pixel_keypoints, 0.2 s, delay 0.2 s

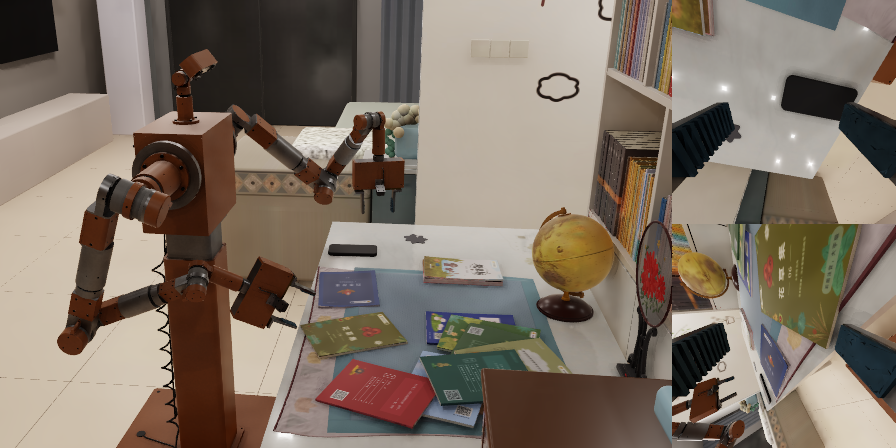R -90 212 1779, 81 38 45, -48 87 13, 88. L 133 -50 2248, 1 94 34, -99 5 -13, 88. Base. Head 0 52. Camera 877, 0 -94 -34

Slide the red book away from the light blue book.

R420592495472589495451643495 L542423500526478500557475500 B500500500 E500499
